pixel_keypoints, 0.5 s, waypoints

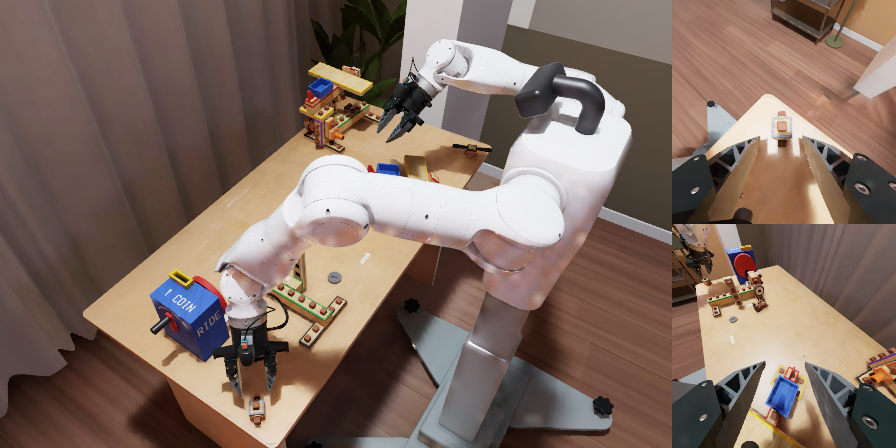R 134 -248 1399, -64 72 28, -44 -64 63, 49. L -165 340 1039, 6 96 27, -99 8 -7, 50. Camera 1036, 0 -70 -71

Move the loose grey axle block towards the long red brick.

R577316500555378498541356502 L416688508407768508437763507
